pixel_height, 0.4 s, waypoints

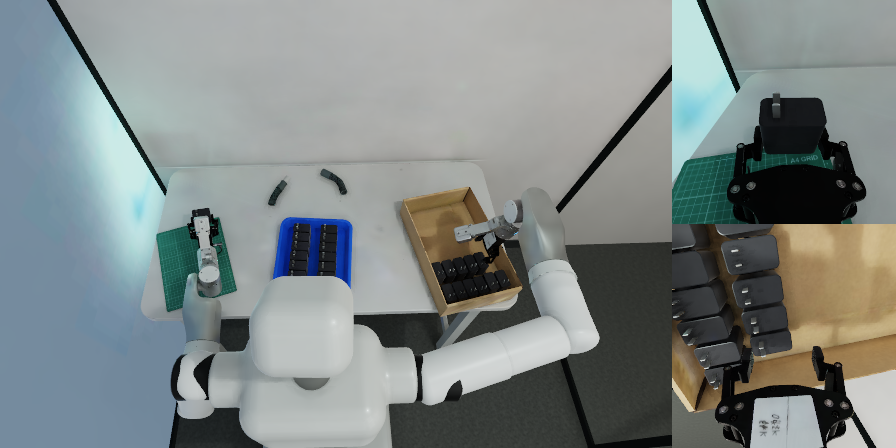R 451 1096 596, -11 99 10, -12 -12 99, 63. L -442 1143 727, -30 15 94, 95 15 28, 56. Camera 1218, 0 85 53, 100 0 0

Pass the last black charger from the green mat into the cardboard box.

R450246141490533539499 L220216119514511526486
